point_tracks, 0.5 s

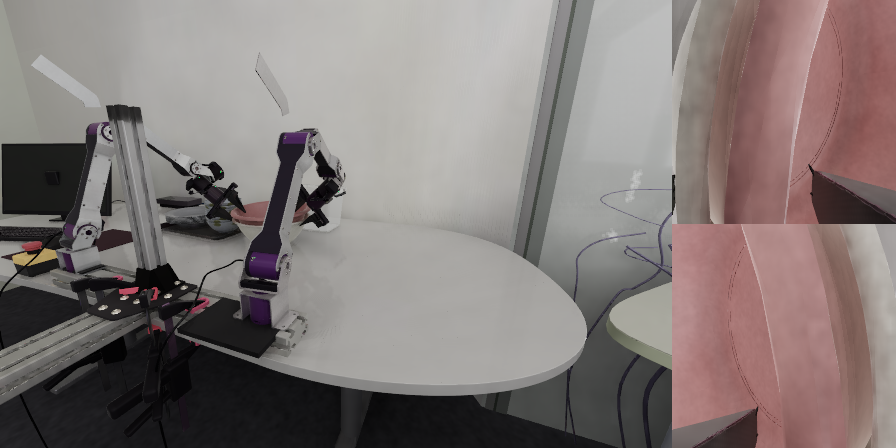R -134 -20 962, -66 56 50, 59 80 -11, 50. L -361 -33 1019, 74 65 17, 67 -72 -20, 47. Camera 348, 0 -96 -27
0: (319.4, 197.7, 0.902)
1: (292.2, 210.4, 0.966)
2: (303.6, 226.2, 0.958)
10: (212.7, 193.8, 0.999)
11: (244.5, 208.7, 1.012)
12: (233.8, 221.7, 1.025)

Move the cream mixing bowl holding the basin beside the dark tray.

0: (329.5, 187.0, 0.869)
1: (300.8, 201.1, 0.933)
2: (312.8, 217.4, 0.925)
10: (198.7, 183.2, 0.982)
11: (231.2, 198.6, 0.997)
12: (220.3, 211.9, 1.009)
